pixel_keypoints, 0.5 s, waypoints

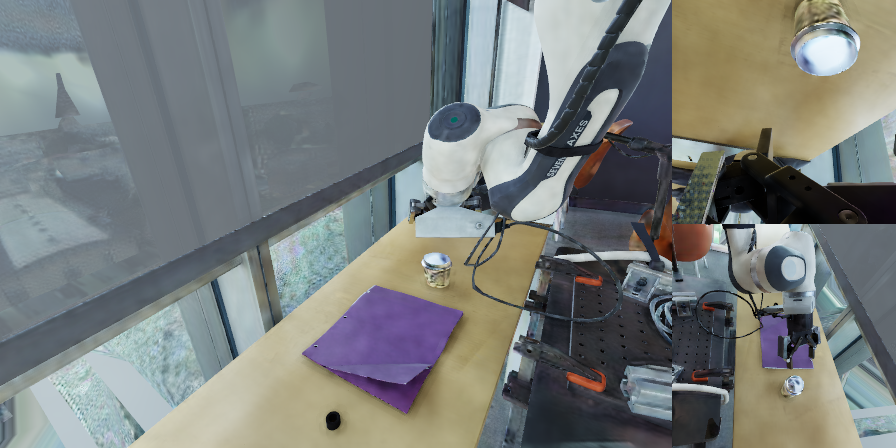R 247 3 760, 23 43 87, -97 2 24, 88. Camera 517, -9 -91 -40

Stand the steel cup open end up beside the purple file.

R610357438635432415579434418
